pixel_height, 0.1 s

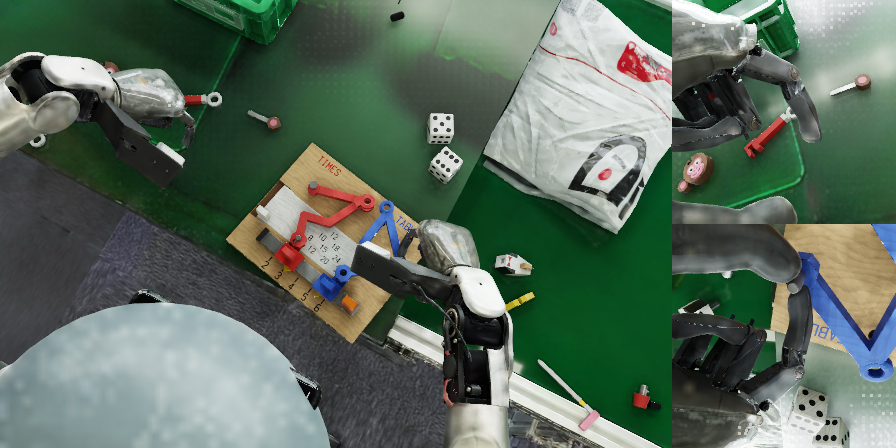R 101 1092 252, -39 92 2, 8 1 100, 7, tips 89 107 102, 39 127 128, 15 103 70, -4 109 76, -20 104 68. L -250 993 398, 2 95 -30, -80 -16 -58, 37, tips 96 -103 97, 41 -149 134, 15 -102 70, -3 -112 70, -17 -107 70. Camera 1157, 0 96 27, 100 0 0

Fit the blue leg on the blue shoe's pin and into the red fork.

R400260062500500500493m500500500 L169149164500500500505t500500500i500501500m500500500
